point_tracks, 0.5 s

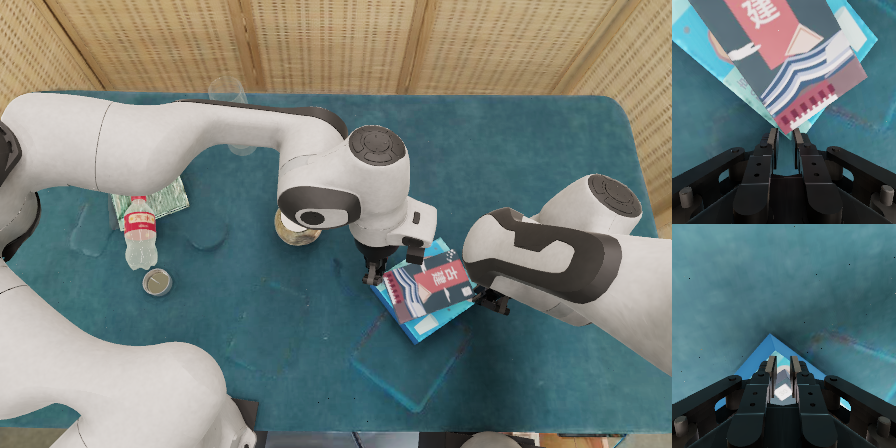R 262 124 817, -20 48 85, -25 81 -52, 14. L 76 86 834, 8 56 82, -25 81 -53, 14. Camera 871, 1 -36 -93
0: (519.1, 266.1, 0.715)
1: (483.3, 285.0, 0.826)
2: (481.7, 301.9, 0.809)
10: (377.5, 235.7, 0.735)
11: (376.0, 279.4, 0.825)
12: (379.7, 263.4, 0.842)

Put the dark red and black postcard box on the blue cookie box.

0: (536.7, 269.3, 0.702)
1: (497.5, 288.8, 0.812)
2: (496.3, 306.2, 0.794)
10: (365.5, 227.2, 0.722)
11: (368.2, 273.1, 0.811)
12: (372.2, 256.7, 0.829)
